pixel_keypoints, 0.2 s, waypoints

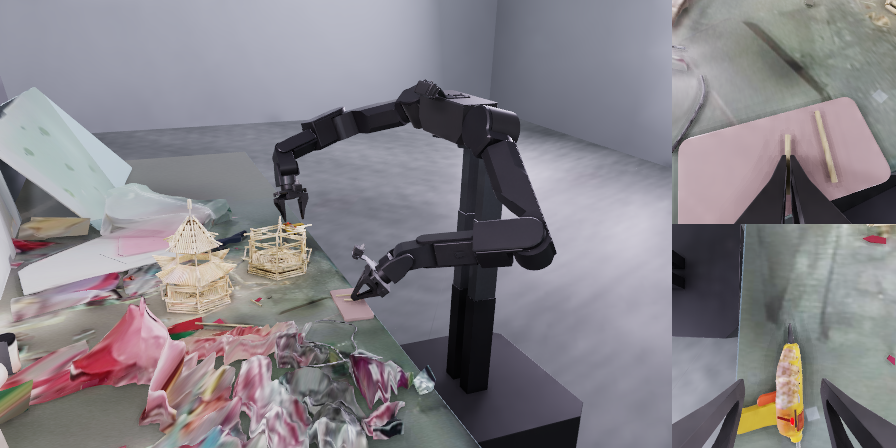R -142 -23 2192, 15 99 -2, -93 14 -35, 59. L 51 189 1712, -74 62 25, 3 -34 94, 3. Camera 791, 0 -94 -34

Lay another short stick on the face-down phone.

R453437500470487501446492499 L554566500519602504519612496
